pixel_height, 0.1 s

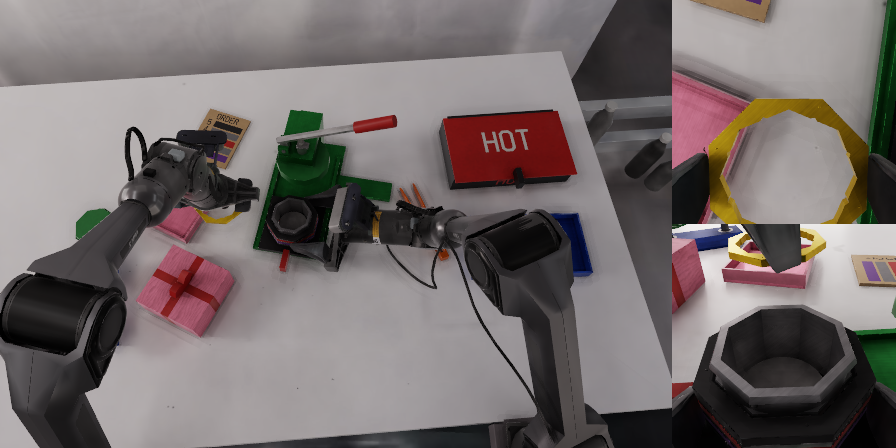R -57 829 388, -92 33 21, 22 0 98, 83. L -201 789 416, 2 95 30, 100 0 -7, 80. Camera 860, 0 91 42, 100 0 0

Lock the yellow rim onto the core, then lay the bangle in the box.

R305224031500500500487 L237200084503517499490
